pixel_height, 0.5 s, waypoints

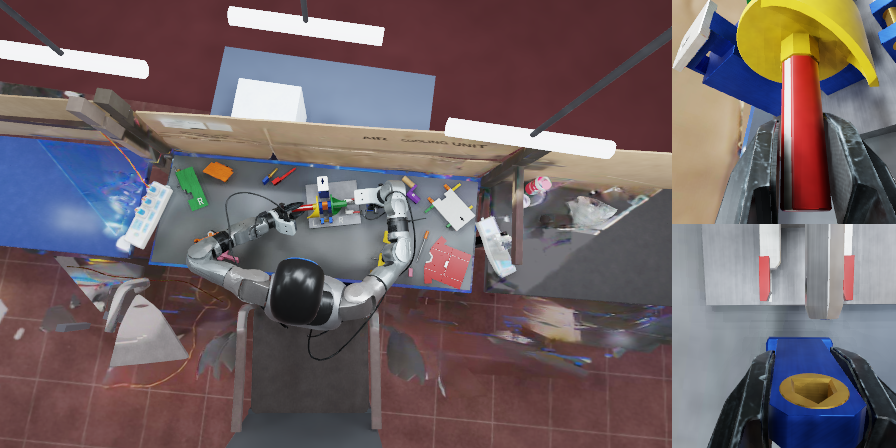R 112 1223 256, -37 93 -4, -9 1 100, 26. L -113 1199 239, 83 34 45, 8 71 -70, 19. Camera 1270, 0 99 15, 100 0 0

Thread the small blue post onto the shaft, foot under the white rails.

R367203049502499500474 L302207071500500500481
